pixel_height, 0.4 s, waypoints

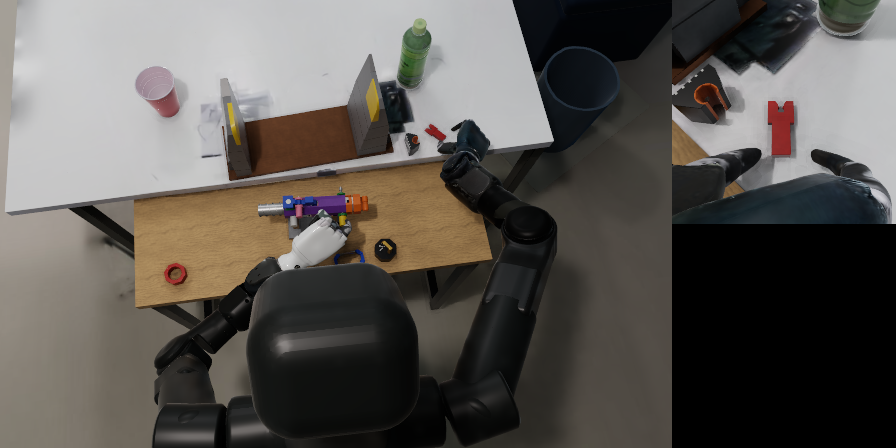R 252 1194 632, -51 70 49, 67 -4 74, 37, tips -19 92 158, -25 151 172, -25 101 110, -42 106 103, -57 111 98. L 2 1157 402, 42 53 74, 77 -64 2, 15, tips 7 96 164, 3 128 176, 26 102 112, 42 102 104, 58 110 101. Camera 1219, -1 95 33, 100 1 0

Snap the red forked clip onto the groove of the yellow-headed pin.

R442138011499498500497 L344222062500500500485t500500500i500500500
